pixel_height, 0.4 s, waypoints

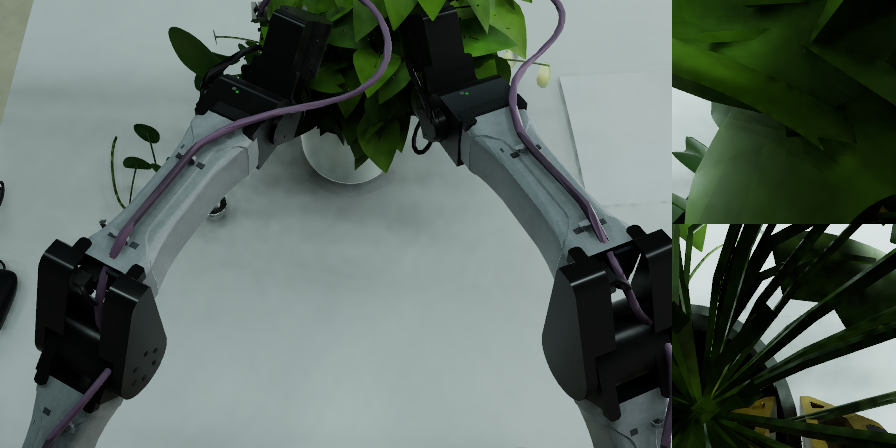R 95 730 613, -11 65 75, 99 14 3, 12. L -51 729 615, 4 63 78, 100 -9 2, 13. Camera 876, 0 88 48, 100 0 0

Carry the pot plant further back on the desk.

R412091120500504499488 L299092117496502497487
